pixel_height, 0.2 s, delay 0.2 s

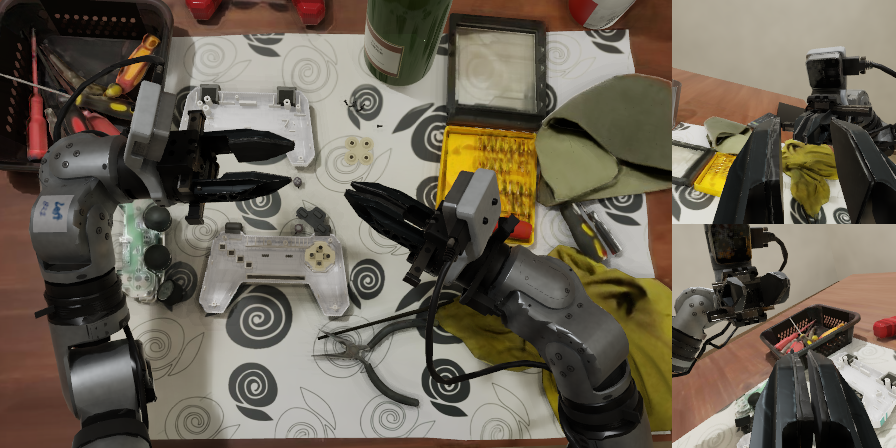R 20 617 150, -87 -3 50, 46 33 82, 4. L -46 585 169, 98 -19 0, -5 -26 -96, 27. Camera 812, 0 98 20, 100 0 0

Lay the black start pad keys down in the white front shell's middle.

R341203141486499454509 L275119287495493459507
